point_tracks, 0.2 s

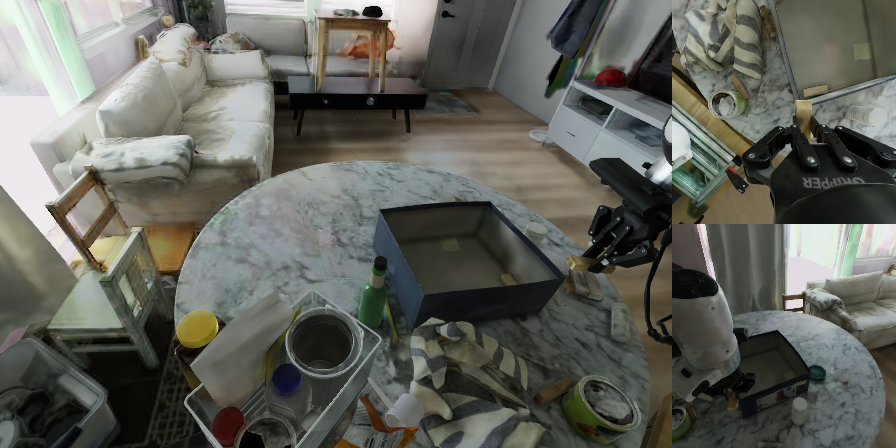R 479 70 617, -27 75 61, 7 -61 79, 25. Camera 585, 5 -78 -63
0: (646.7, 212.2, 0.545)
1: (599.5, 270.4, 0.600)
2: (586.6, 253.6, 0.635)

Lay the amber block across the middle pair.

0: (648.4, 211.4, 0.577)
1: (599.2, 261.4, 0.644)
2: (594.1, 254.2, 0.660)
